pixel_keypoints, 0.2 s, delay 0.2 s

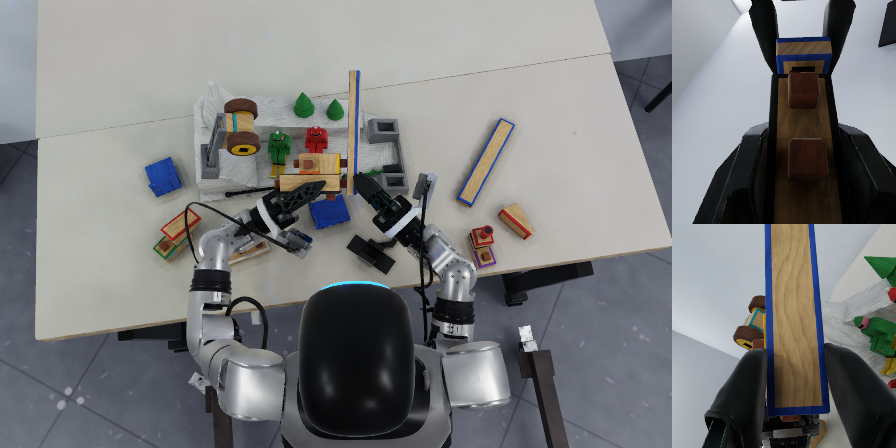R 36 -73 917, -69 -72 2, 13 -11 99, 31. L -24 -63 924, 85 -49 -18, 13 -14 98, 31. Camera 1013, 0 -31 -95

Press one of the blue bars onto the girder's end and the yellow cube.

R564507506508433509510431494 L425497500489442494485444509
